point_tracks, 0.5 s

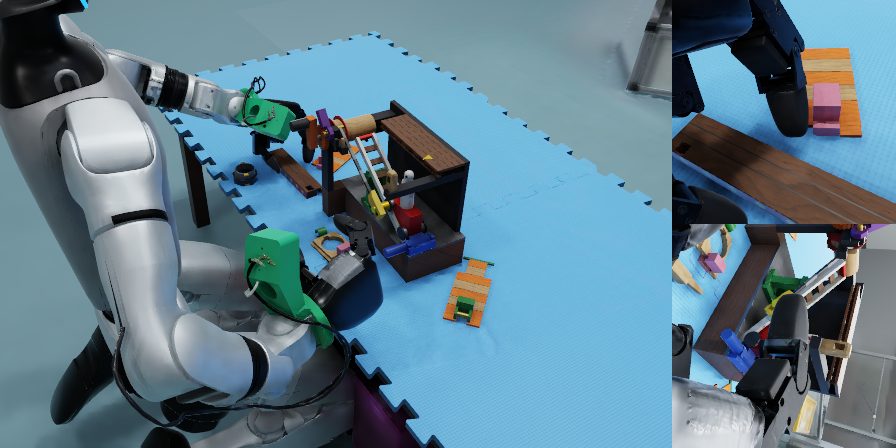R -22 12 812, -33 -52 79, 84 -54 0, 51, tips 3 55 128, 0 115 121, -42 46 51. L -77 -108 1156, 23 93 30, -85 34 -40, 49, tips -7 -59 130, -9 -116 125, -46 -48 60. Camera 655, 0 -79 -62
0: (352.2, 292.4, 0.717)
1: (293.7, 249.8, 0.812)
2: (342.1, 218.5, 0.812)
3: (0.003, 0.055, 0.128)
4: (0.000, 0.115, 0.121)
5: (-0.042, 0.046, 0.051)
10: (274.9, 95.1, 1.120)
11: (274.8, 168.6, 1.143)
12: (309.3, 156.8, 1.170)
13: (-0.007, -0.059, 0.130)
14: (-0.009, -0.116, 0.125)
15: (-0.046, -0.048, 0.060)

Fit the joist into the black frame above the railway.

0: (352.4, 292.5, 0.717)
1: (291.8, 251.4, 0.812)
2: (344.4, 217.3, 0.812)
10: (276.2, 103.0, 1.124)
11: (279.0, 175.0, 1.148)
12: (307.1, 165.5, 1.170)
13: (-0.006, -0.064, 0.129)
14: (-0.008, -0.113, 0.125)
